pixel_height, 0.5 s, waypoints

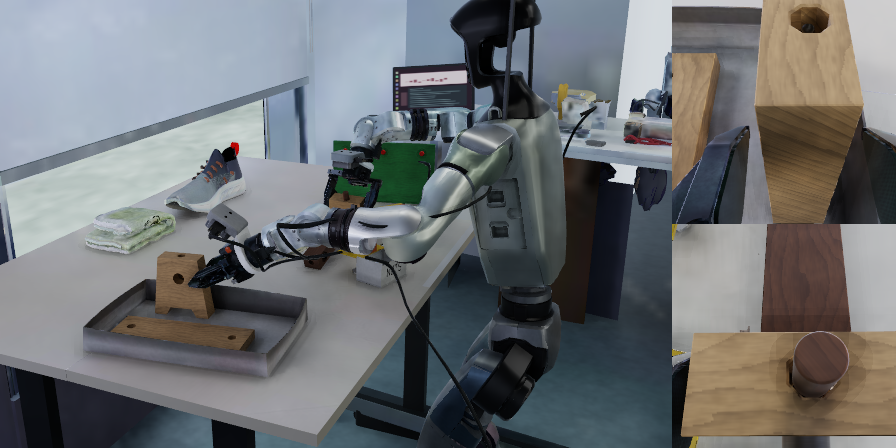R 20 475 1444, -25 83 -50, -89 0 45, 76. L -219 481 1122, -85 48 20, 24 1 97, 42. Camera 549, 0 33 94, 100 0 0

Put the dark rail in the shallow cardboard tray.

R348212072500500498460 L202279064501501499502
